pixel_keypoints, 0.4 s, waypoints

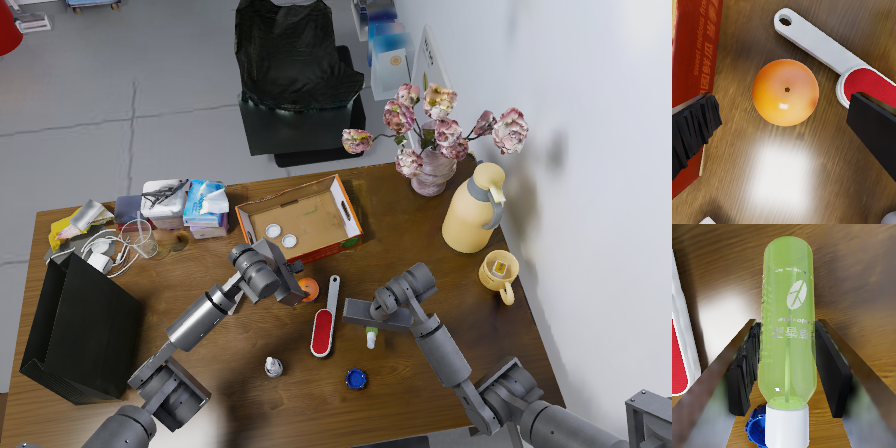R 97 267 1348, -3 36 93, 99 16 -3, 30. L -101 157 1371, 35 30 89, 47 77 -44, 77. Camera 1381, -2 -49 -87

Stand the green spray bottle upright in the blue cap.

R539636495522672475538679474 L443572500472611499454563501
